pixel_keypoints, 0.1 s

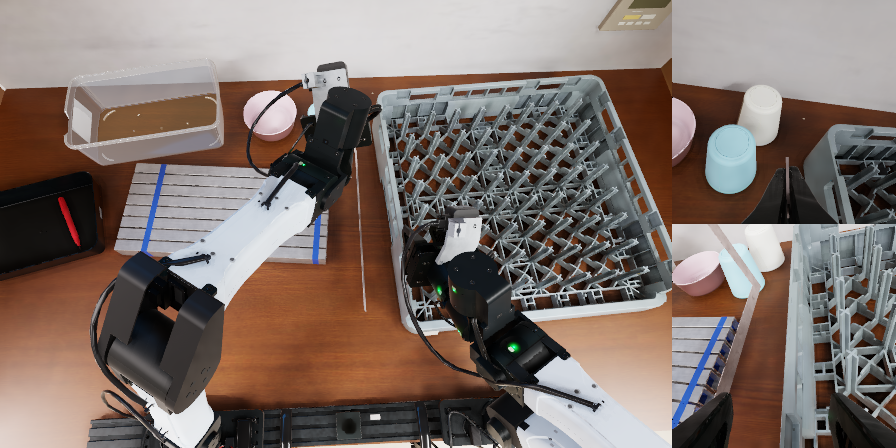R 140 13 663, -26 -63 73, 95 -4 30, 48. L 7 -202 691, 7 -66 74, 97 -12 -19, 2. Camera 795, 0 -37 -93

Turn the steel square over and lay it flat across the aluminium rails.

R598557483544484483577490496 L463386472487325466478329471
